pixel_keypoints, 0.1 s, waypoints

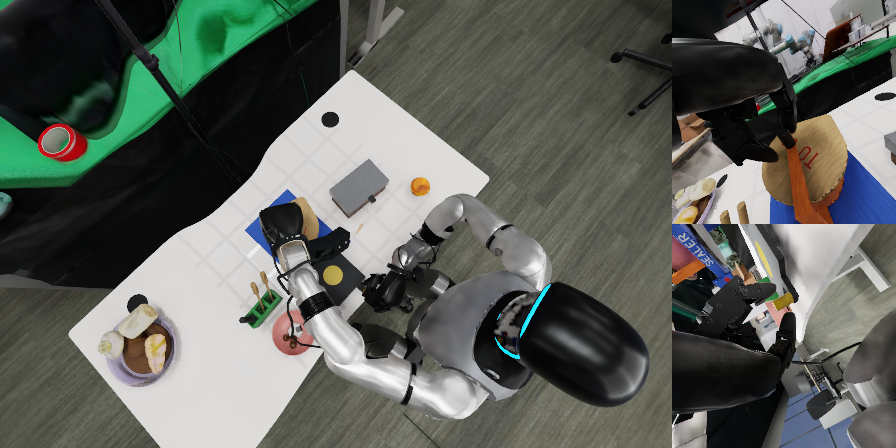R 85 190 886, -74 13 66, 4 99 -15, 32, tips -9 66 128, 0 108 126, -44 51 62. L -112 11 755, -17 21 96, -1 98 -22, 33, tips -15 -65 127, -14 -108 125, -52 -48 59. Camera 950, 0 -24 -97

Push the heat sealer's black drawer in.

R567603502530596500530606505t501511498i502492498 L455489500453525500453488501t500499500i500501500
